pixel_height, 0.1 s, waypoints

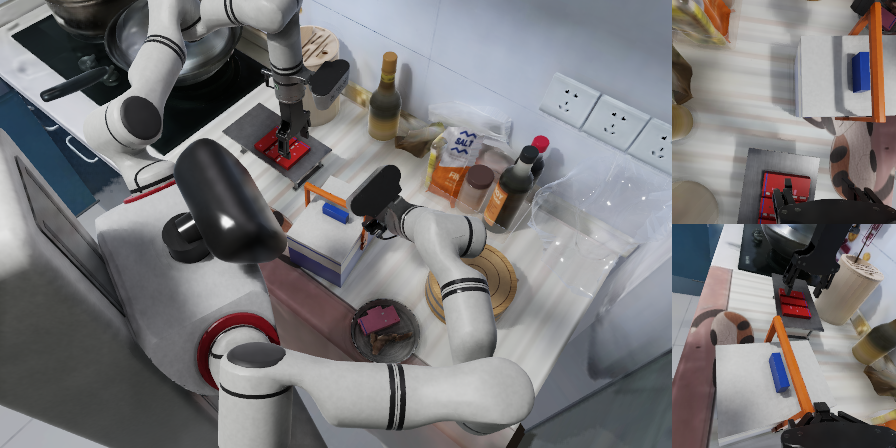R 68 806 543, -27 73 62, 68 -31 66, 0. L -90 794 709, 0 100 0, -53 0 -85, 62. Camera 978, 0 84 54, 100 0 0

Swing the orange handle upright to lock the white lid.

R371212175500500500500 L296143184499500500501
